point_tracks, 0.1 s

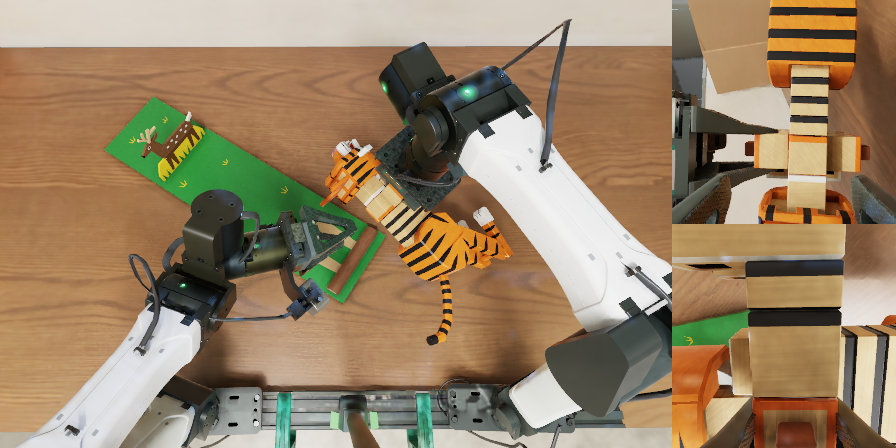R 95 -53 626, -15 24 96, 67 73 -8, 31. L 8 15 597, 92 -18 35, -27 36 89, 59. Camera 784, 0 -33 -95
0: (427.8, 157.3, 0.511)
1: (387.6, 176.3, 0.628)
2: (411.0, 201.1, 0.624)
10: (258.6, 252.0, 0.555)
11: (334.0, 243.7, 0.632)
12: (349.5, 224.8, 0.561)

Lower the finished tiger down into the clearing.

0: (427.9, 161.7, 0.505)
1: (397.8, 184.5, 0.622)
2: (407.4, 193.9, 0.621)
10: (281.6, 254.9, 0.577)
11: (350.6, 244.0, 0.656)
12: (368.0, 226.4, 0.585)
